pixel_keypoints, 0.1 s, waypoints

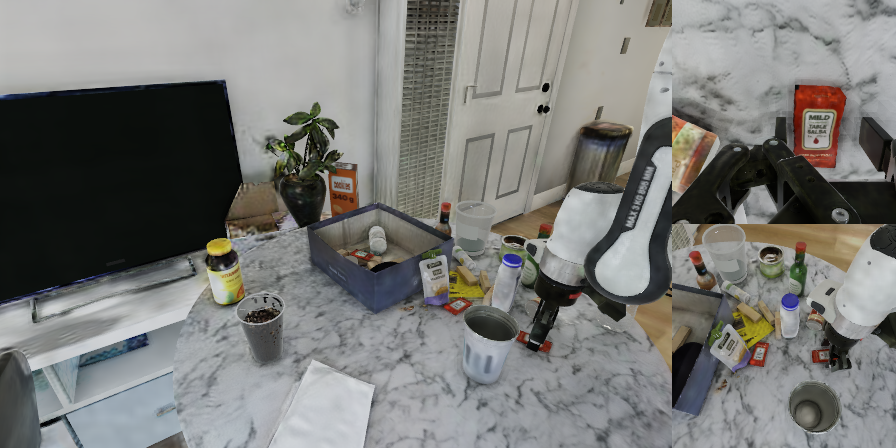R 423 240 770, -4 87 49, -60 37 -71, 57. Camera 587, -2 -89 -45

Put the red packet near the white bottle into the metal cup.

R713609515697659511690689519
